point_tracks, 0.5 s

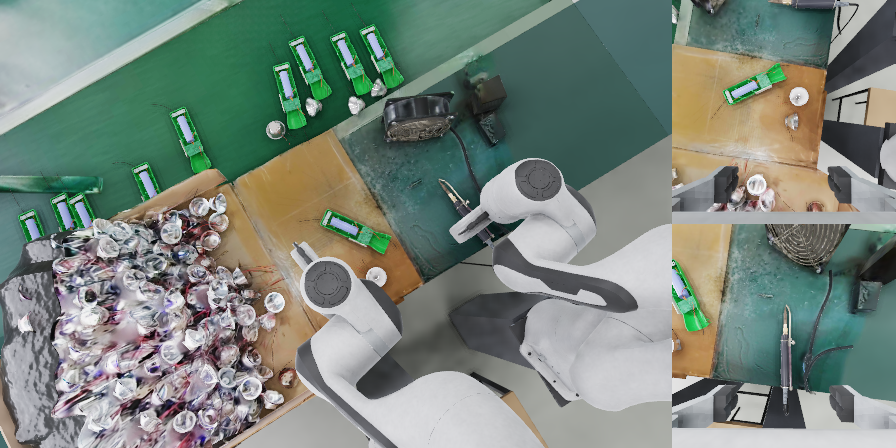R 310 -28 1110, 0 14 99, 79 -60 9, 78. L -9 128 1056, 1 15 99, 63 76 -12, 78. Camera 1248, -1 -15 -99
0: (505.2, 199.5, 0.991)
1: (468.4, 224.7, 1.105)
2: (505.0, 196.1, 1.114)
10: (330.2, 287.6, 0.938)
11: (347.4, 309.1, 1.050)
12: (315.8, 270.2, 1.062)

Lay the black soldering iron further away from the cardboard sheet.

0: (504.8, 198.4, 0.993)
1: (468.8, 224.1, 1.108)
2: (505.8, 195.9, 1.116)
10: (330.1, 287.7, 0.938)
11: (347.4, 309.2, 1.050)
12: (315.8, 270.2, 1.062)
